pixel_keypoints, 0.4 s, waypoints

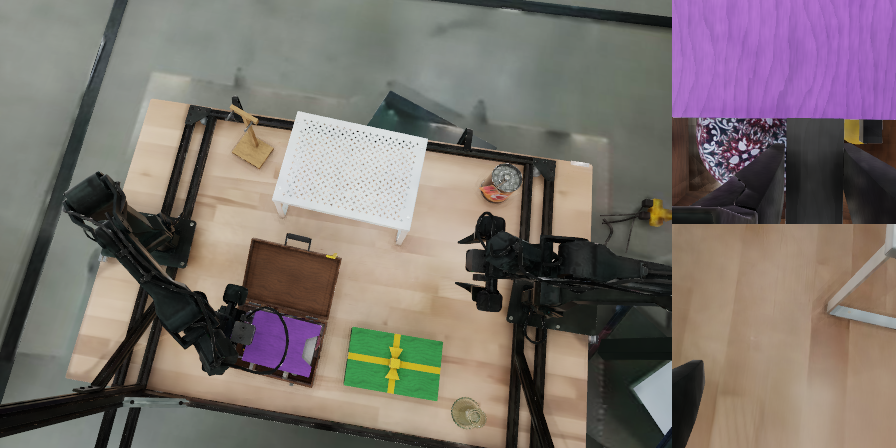R 262 80 943, -53 5 84, 8 -99 11, 79. L -217 247 1040, 30 33 90, -24 93 -27, 20. Camera 1147, 0 -27 -96

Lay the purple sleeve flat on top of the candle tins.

R675564493626605490629529501 L377651500404667503407654498
